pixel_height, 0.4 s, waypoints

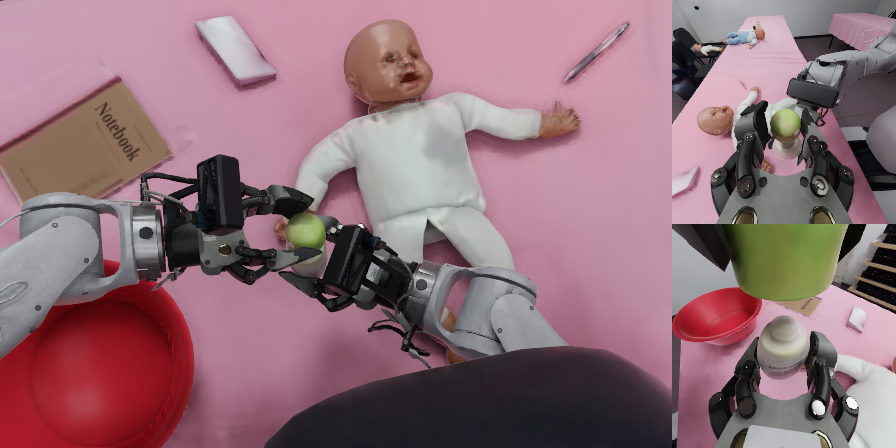R -48 859 177, -92 18 35, 36 3 93, 62. L -30 750 176, 98 17 13, 14 0 -99, 41. Camera 1038, 0 97 24, 100 0 0

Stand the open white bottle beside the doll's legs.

R382254157501501499459 L228202230486450509459
